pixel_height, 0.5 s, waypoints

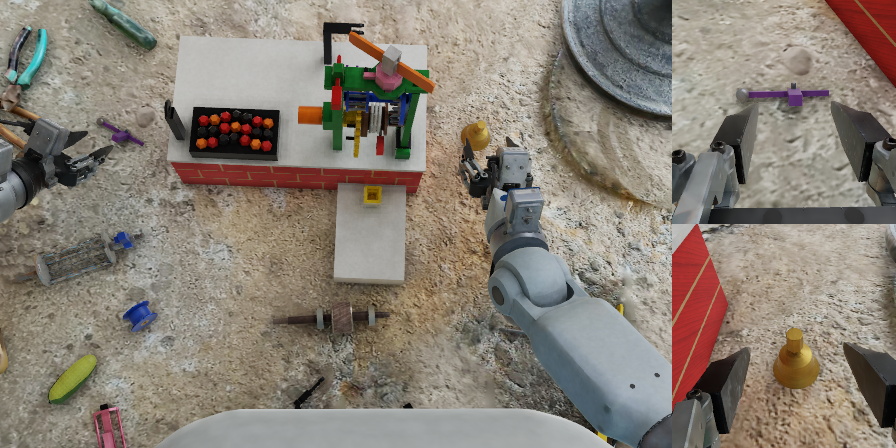R 238 1116 433, -4 50 86, 100 1 4, 63. L -381 1127 437, 38 69 62, 87 -4 -49, 49. Camera 1201, 0 97 26, 100 0 0

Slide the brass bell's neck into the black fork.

R481126049501489498467 L096142074500500500501
